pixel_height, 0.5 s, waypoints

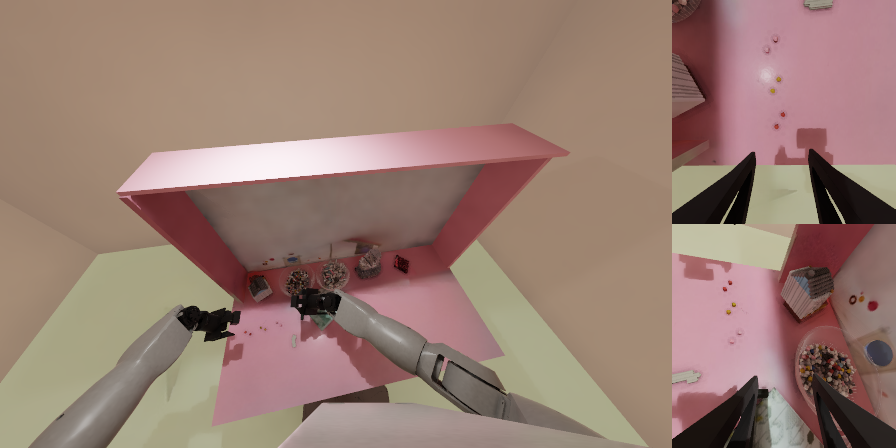R -169 851 290, -77 60 21, 1 -32 95, 50. L -426 859 186, 32 95 6, 17 0 -99, 49. Base. Camera 1003, 0 75 66, 100 0 0

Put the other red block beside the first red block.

R298301154500500500501 L232328144499500500501 B500500500
